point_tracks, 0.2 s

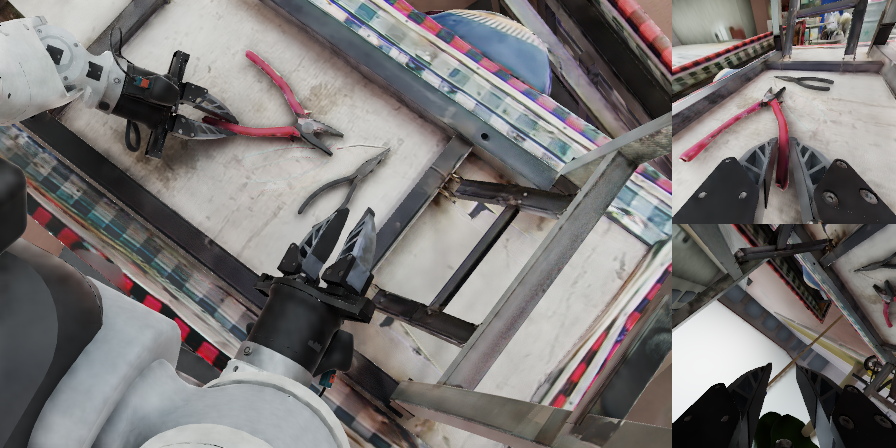R 13 -5 861, 46 -83 32, -70 -12 70, 29. L -152 -136 1206, 85 29 43, -26 96 -12, 13. Camera 1721, 0 -25 -97
0: (291.9, 323.5, 0.823)
1: (367.3, 221.4, 0.844)
2: (332.0, 215.7, 0.879)
10: (144.6, 95.7, 1.154)
11: (223.4, 137.3, 1.204)
12: (229.9, 114.9, 1.208)

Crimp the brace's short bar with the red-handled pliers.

0: (291.9, 323.4, 0.823)
1: (367.8, 221.4, 0.844)
2: (331.6, 215.6, 0.879)
10: (143.6, 97.9, 1.155)
11: (223.3, 135.5, 1.207)
12: (227.4, 122.0, 1.209)
